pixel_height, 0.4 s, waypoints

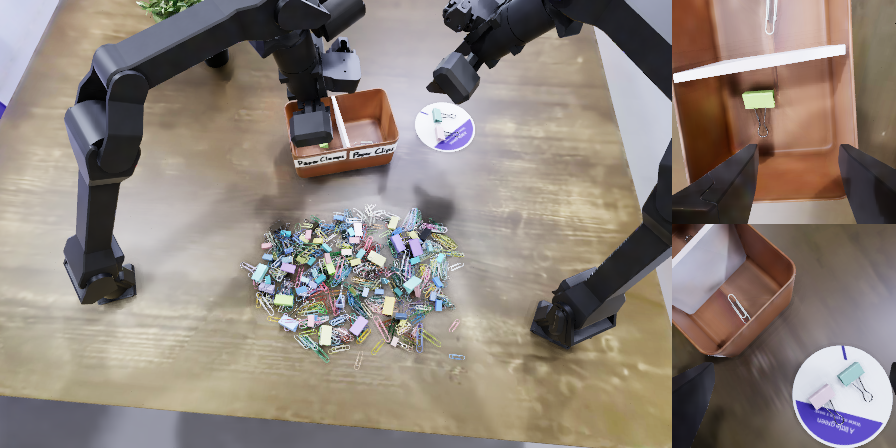R 182 468 462, -42 86 29, 58 0 82, 86. L -35 521 413, 15 98 10, 9 9 -99, 39. Camera 678, 0 93 37, 100 0 0

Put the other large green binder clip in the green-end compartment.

R447069210500500500499 L326164135502548508499
